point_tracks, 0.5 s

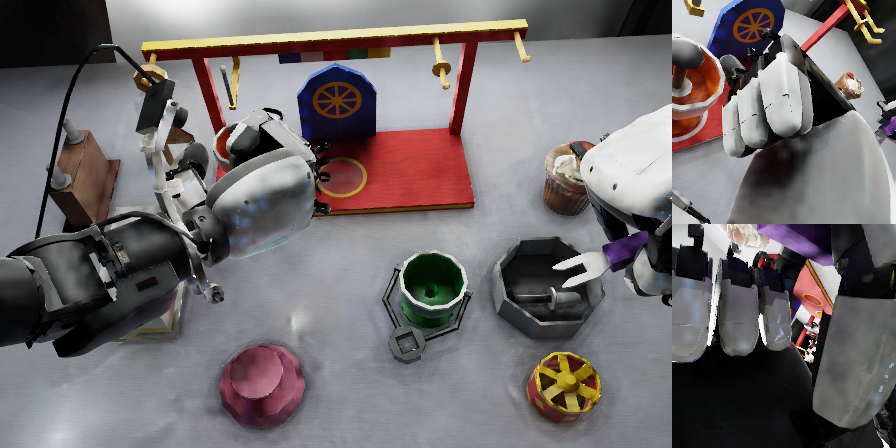R 248 26 479, -26 57 78, 17 82 -54, 17, tips 44 94 66, 46 50 72, 27 74 5, 40 74 -9, 51 73 -27. L -91 -80 564, -15 -18 97, 98 -14 12, 72, tips 31 -122 73, 34 -25 76, 12 -75 5, 24 -76 -10, 38 -78 -26. Camera 491, -5 -56 -82
0: (743.8, 161.9, 0.386)
1: (618.0, 236.3, 0.490)
2: (637.6, 273.2, 0.469)
3: (0.044, 0.094, 0.066)
4: (0.046, 0.050, 0.072)
5: (0.027, 0.074, 0.005)
6: (0.040, 0.074, -0.009)
7: (0.051, 0.073, -0.027)
10: (244.0, 150.3, 0.448)
11: (290.7, 138.5, 0.570)
12: (198.7, 149.9, 0.559)
13: (0.031, -0.122, 0.073)
14: (0.034, -0.025, 0.076)
15: (0.012, -0.075, 0.005)
16: (0.024, -0.076, -0.010)
17: (0.038, -0.078, -0.026)

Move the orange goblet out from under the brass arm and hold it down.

0: (743.8, 161.9, 0.386)
1: (622.4, 244.4, 0.485)
2: (633.0, 264.5, 0.474)
10: (242.6, 151.0, 0.450)
11: (274.1, 139.8, 0.570)
12: (216.1, 146.9, 0.564)
13: (0.033, -0.115, 0.072)
14: (0.034, -0.031, 0.075)
